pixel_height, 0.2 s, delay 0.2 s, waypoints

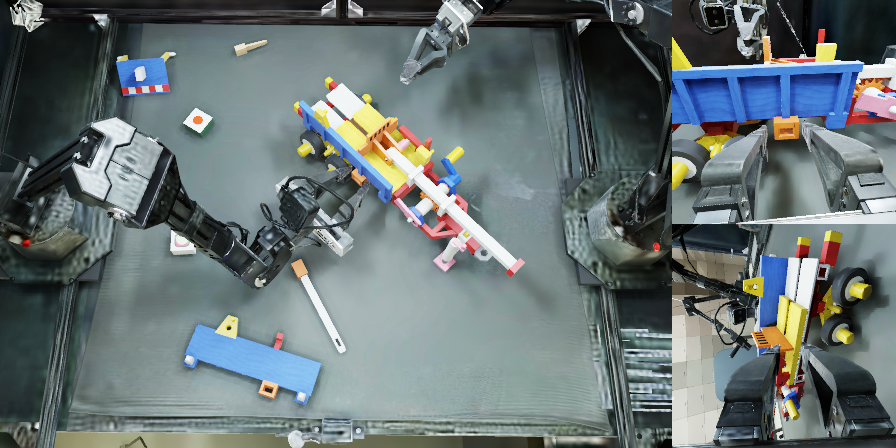R 117 861 583, -74 35 -58, 17 92 34, 18. L 35 932 430, 73 -3 69, 69 -1 -73, 34. Camera 993, 0 93 35, 100 0 0

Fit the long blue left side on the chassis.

R406075132500500500501 L353182061501499500499
